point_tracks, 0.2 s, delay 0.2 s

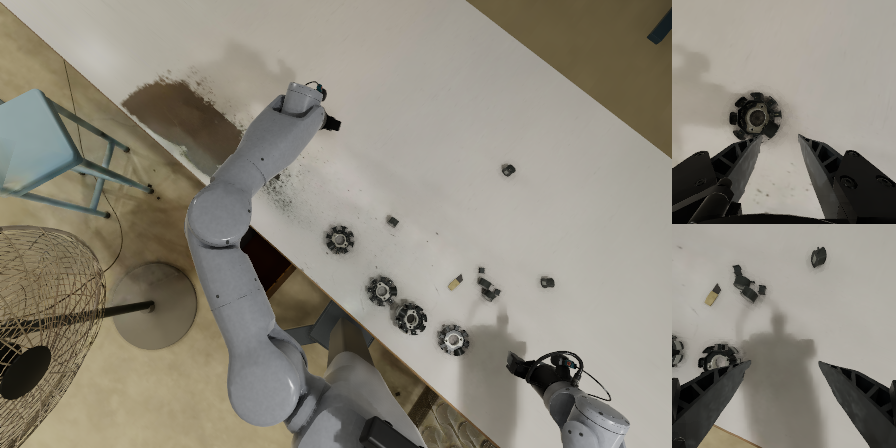R 476 337 853, 8 -12 99, 95 31 -4, 78. L -47 -291 987, 11 -19 98, 94 33 -5, 43. Camera 1015, 0 -12 -99
0: (552.4, 387.6, 0.734)
1: (507.1, 352.6, 0.855)
2: (545.2, 365.2, 0.851)
10: (312.2, 118.9, 0.870)
11: (330.0, 127.0, 0.986)
12: (309.6, 120.0, 0.989)

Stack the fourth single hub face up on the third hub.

10: (311.2, 113.9, 0.874)
11: (328.8, 122.5, 0.989)
12: (308.3, 115.6, 0.992)
